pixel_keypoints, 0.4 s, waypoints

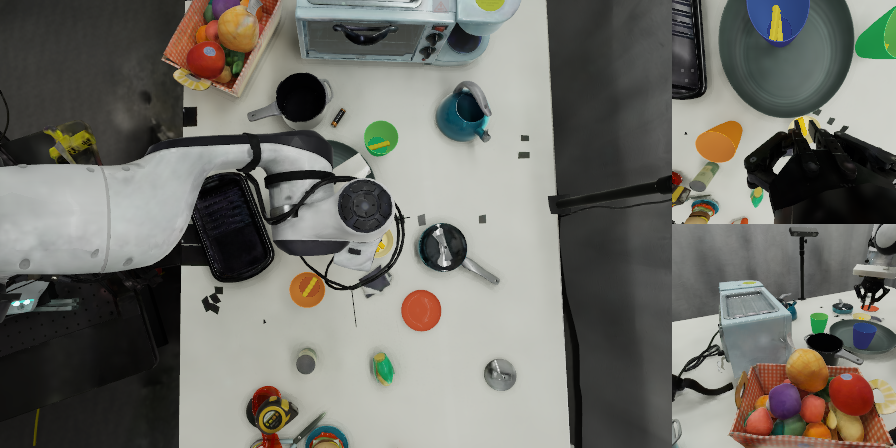R 52 4 833, 4 8 100, 84 -54 0, 20. Camera 938, 0 -7 -100

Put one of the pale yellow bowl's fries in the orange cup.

R537535525531536523543521519
